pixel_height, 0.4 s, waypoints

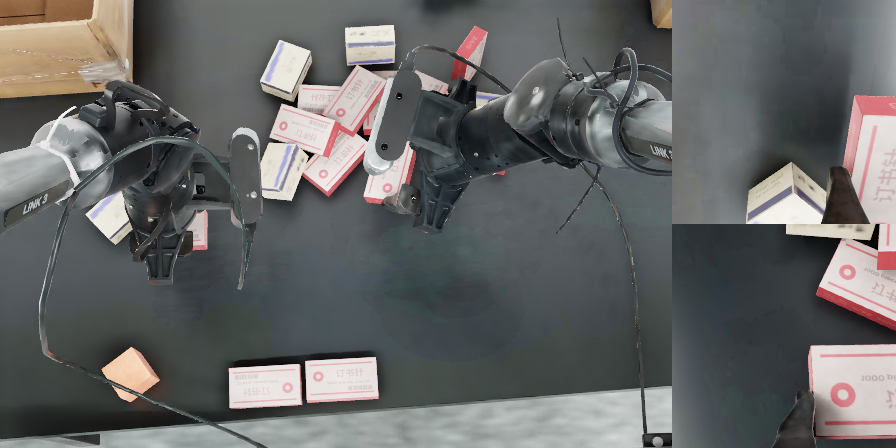R 37 788 308, -48 87 14, 27 -1 96, 67. L -194 795 253, -15 99 -1, 7 0 -100, 38. Camera 853, -4 95 31, 100 4 0

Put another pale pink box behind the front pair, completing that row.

R410183027499495501493 L167228058500500500493
